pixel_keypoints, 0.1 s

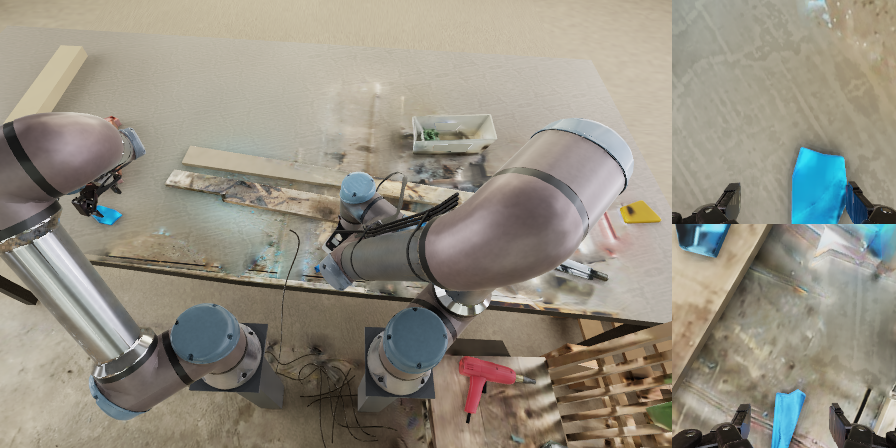R 43 81 1057, -2 53 85, 28 82 -50, 70. L -702 -60 1131, -2 52 85, -29 81 -50, 87. Camera 976, 2 -53 -85

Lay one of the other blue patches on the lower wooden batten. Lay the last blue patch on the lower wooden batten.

R517510500510524498520560502 L242445489253504488277459492
